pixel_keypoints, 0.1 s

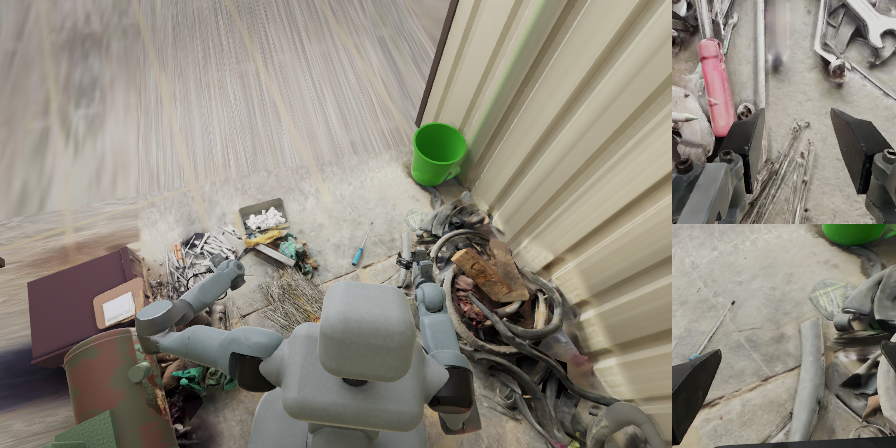R 305 110 1534, -3 -45 89, 100 -3 2, 101. L -489 247 1598, -40 25 88, 74 -48 47, 43. Camera 1625, 2 -48 -88

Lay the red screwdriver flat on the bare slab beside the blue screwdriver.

L380584503381585500371597503
